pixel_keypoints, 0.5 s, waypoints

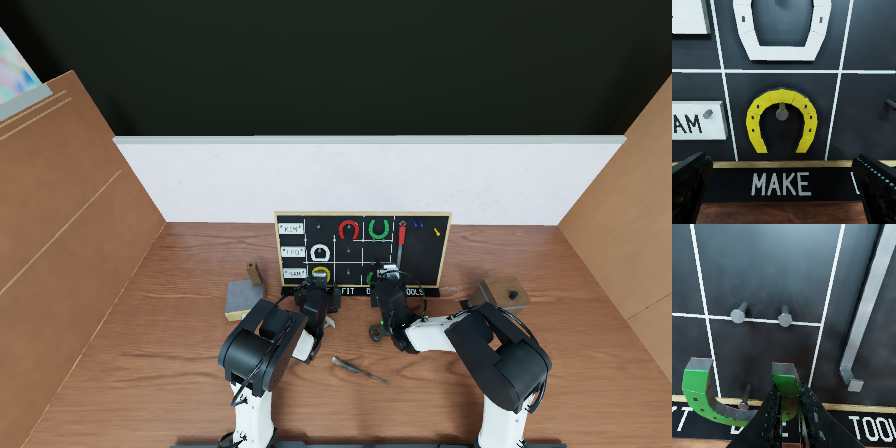R 152 174 866, 3 -40 91, 99 -8 -7, 11. L -52 195 882, 4 -45 89, 100 2 -4, 83. Camera 849, -2 -70 -72

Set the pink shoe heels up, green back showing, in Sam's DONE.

R554618505545580503552579504 L481630508502590509467590507
